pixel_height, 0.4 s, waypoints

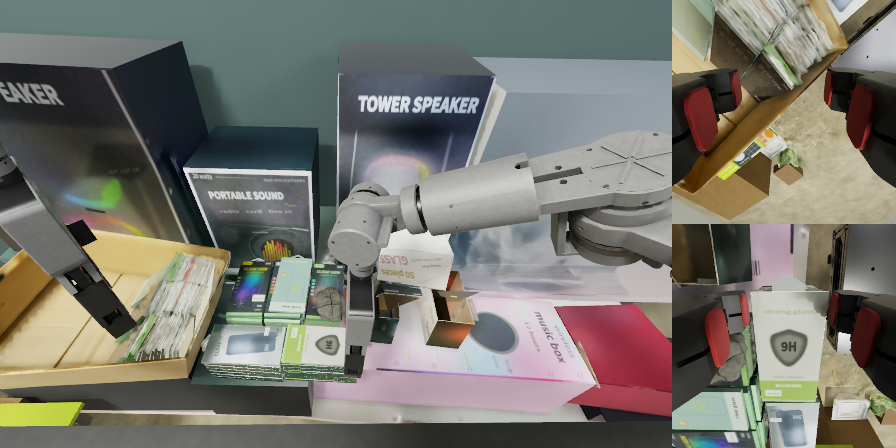R 55 709 334, 0 100 0, -6 0 -100, 106. L -432 509 313, 1 100 -3, 72 -2 -69, 106. Base. Camera 803, 1 67 74, 100 -2 0

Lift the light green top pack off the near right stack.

R353345090500500500496 L110306294500500500500 B500500500
